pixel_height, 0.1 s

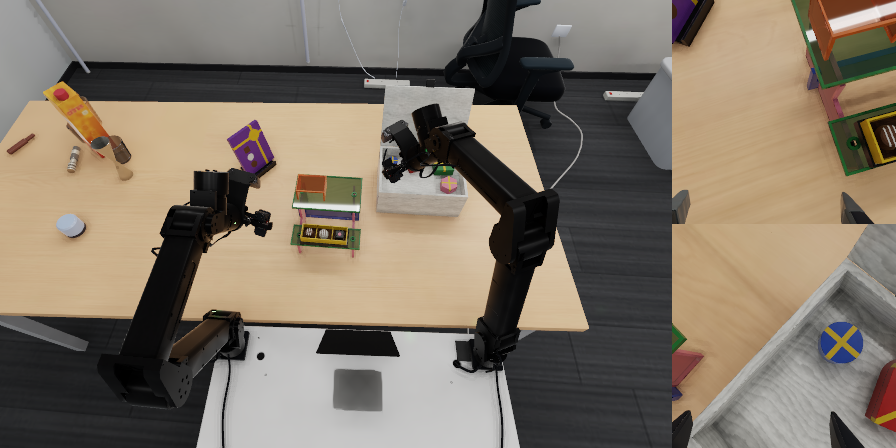R 147 757 630, -39 83 40, 79 7 61, 64. L -211 714 460, 23 76 61, 93 1 -36, 70. Camera 905, -1 86 51, 100 2 0

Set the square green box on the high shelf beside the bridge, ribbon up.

R406165148497516498499 L251213192500500500501
